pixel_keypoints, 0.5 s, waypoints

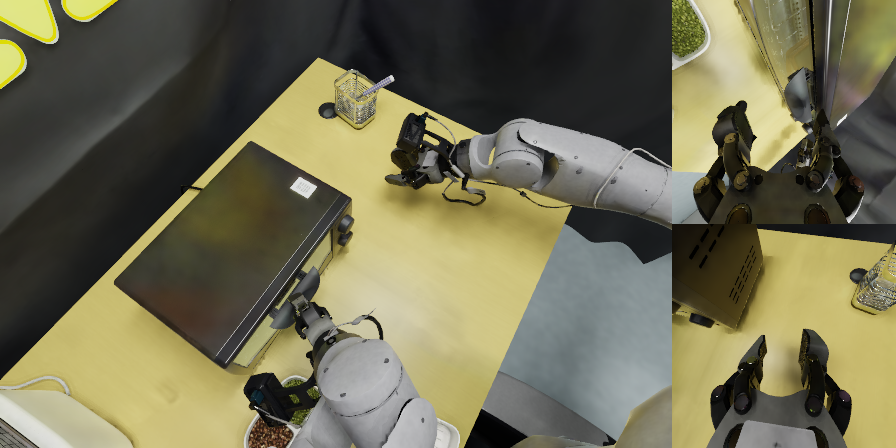R 119 -115 769, -79 2 62, 32 -84 44, 46. L -42 153 571, -34 -6 94, -48 -85 -23, 83. Camera 765, 0 -43 -90

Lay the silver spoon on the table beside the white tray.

R599329500556377547556327514 L499690500456604499490685501
